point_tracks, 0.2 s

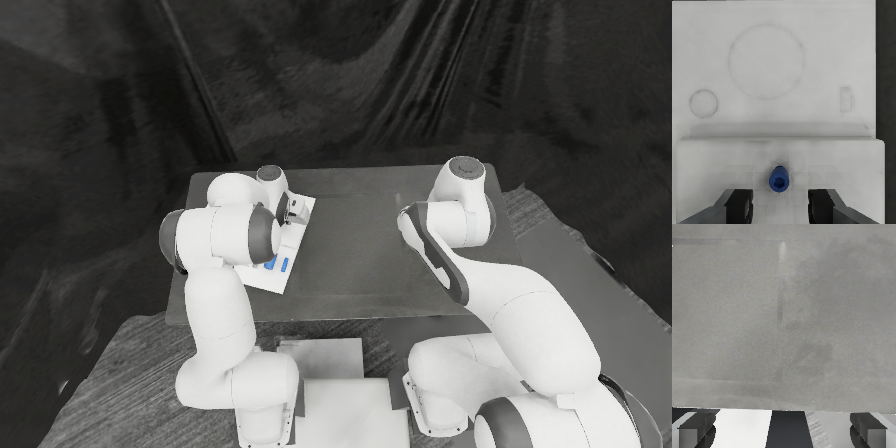R 257 16 986, 0 46 89, 100 -5 3, 78. L -188 -13 1307, 1 47 88, 96 23 -13, 31. Camera 1197, -1 -47 -88
0: (444.8, 207.7, 0.879)
1: (414.6, 231.1, 0.985)
2: (451.1, 229.2, 0.988)
10: (277.6, 202.5, 1.202)
11: (289.4, 222.1, 1.304)
12: (275.6, 218.7, 1.311)

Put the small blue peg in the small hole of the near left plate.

10: (277.9, 202.4, 1.213)
11: (289.8, 221.8, 1.315)
12: (276.2, 218.6, 1.322)
